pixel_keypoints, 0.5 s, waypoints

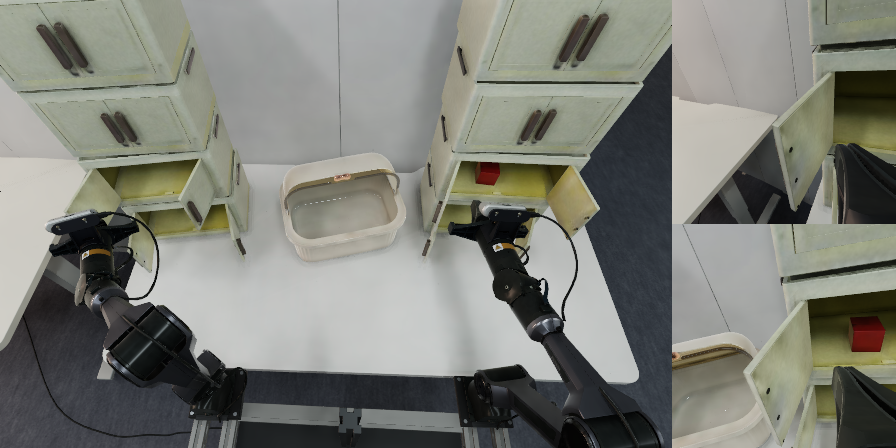R 312 -38 838, -6 -69 73, 99 4 12, 0. L -541 -15 849, -45 -62 64, 89 -31 32, 0. Camera 1024, -2 -54 -84

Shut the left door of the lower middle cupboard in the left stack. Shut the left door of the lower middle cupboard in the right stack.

R628571544604506528613506530 L230574516242513515232516517
